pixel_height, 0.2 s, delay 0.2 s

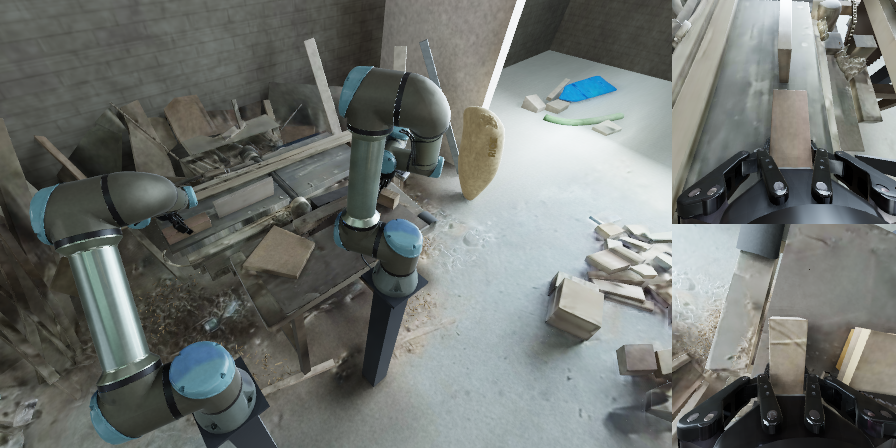R 184 887 1076, -13 99 9, -60 -1 -80, 47. L -611 949 930, 30 93 23, 61 0 -79, 57. Camera 972, 0 71 71, 100 0 0

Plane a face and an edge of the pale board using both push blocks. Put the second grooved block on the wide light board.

R380189109500500500460 L187226032500500501460
